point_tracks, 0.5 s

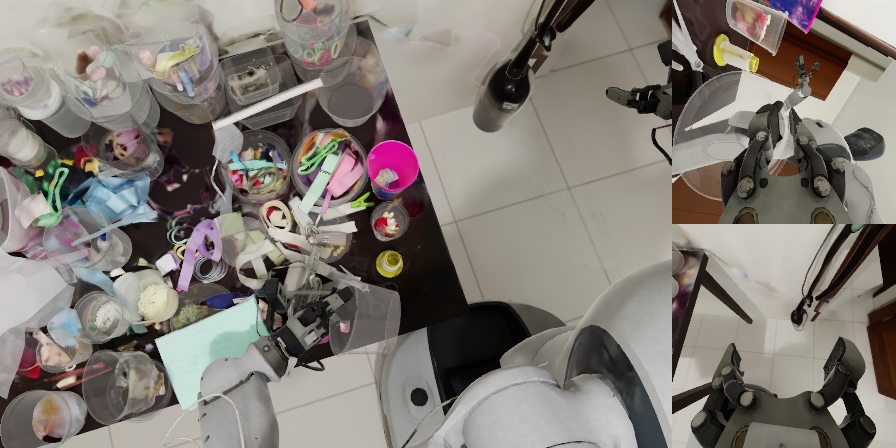R 553 -268 905, -29 -61 73, 93 -37 6, 121. L 18 128 873, 77 -59 24, -16 -55 -82, 7. Camera 1029, 0 -21 -98
0: (690.6, 106.7, 0.816)
1: (602.6, 91.7, 0.900)
2: (670.6, 64.9, 0.909)
10: (292.4, 339.6, 0.844)
11: (345.1, 292.8, 0.862)
12: (347.3, 299.3, 0.884)

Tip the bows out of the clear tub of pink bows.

10: (296.5, 337.0, 0.806)
11: (351.6, 288.9, 0.828)
12: (352.9, 294.0, 0.844)
